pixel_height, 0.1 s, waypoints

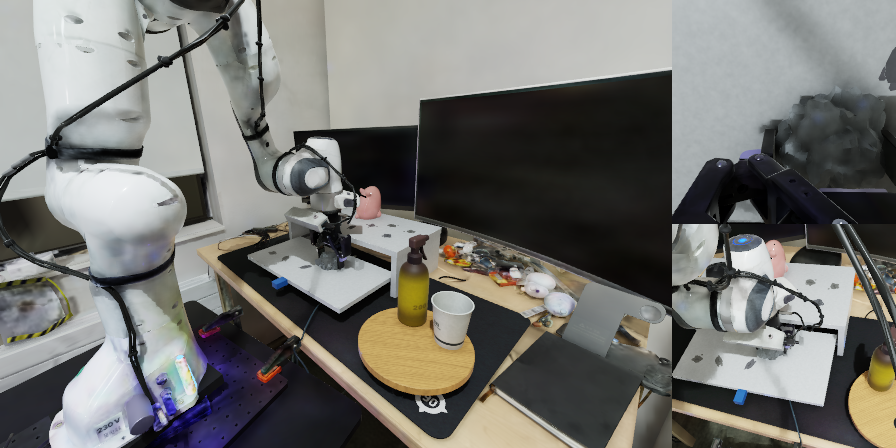R -32 384 752, 0 100 3, -70 -2 71, 75. Camera 449, -2 33 94, 100 5 0

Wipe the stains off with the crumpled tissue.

R326266054498500500460
